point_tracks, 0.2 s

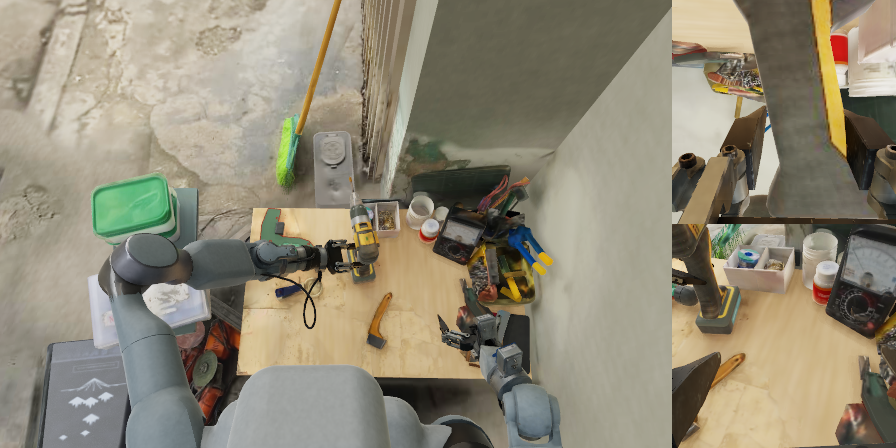R 295 206 1109, -25 -50 83, 96 -27 13, 101. L 83 87 1273, 91 -2 42, -19 -91 38, 43. Camera 1326, 0 -39 -92
0: (482.6, 344.2, 1.009)
1: (434.0, 316.1, 1.101)
2: (480.0, 301.6, 1.117)
10: (326.3, 257.1, 1.222)
11: (363.2, 244.6, 1.285)
12: (368.2, 265.8, 1.261)

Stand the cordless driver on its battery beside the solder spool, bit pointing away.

10: (326.5, 256.3, 1.222)
11: (365.1, 250.8, 1.277)
12: (366.6, 257.5, 1.269)
